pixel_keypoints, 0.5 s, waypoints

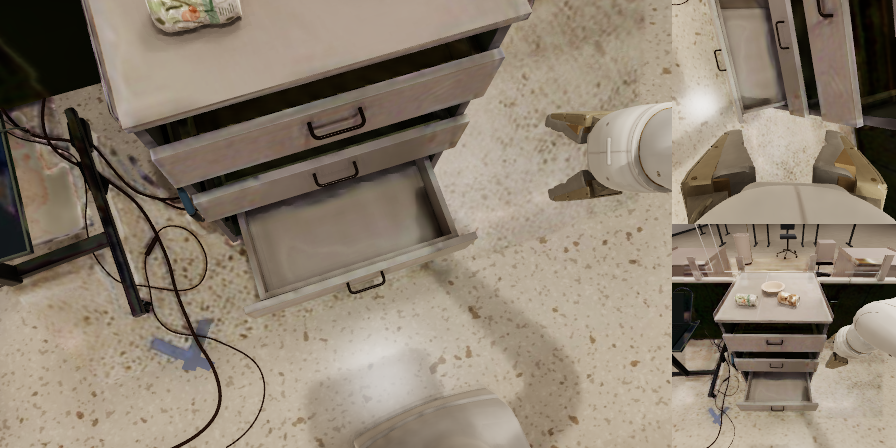R 280 -83 645, -27 -9 96, -10 -99 -12, 73. Camera 623, 0 -24 -97

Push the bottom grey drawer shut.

R723494725671491684669454691
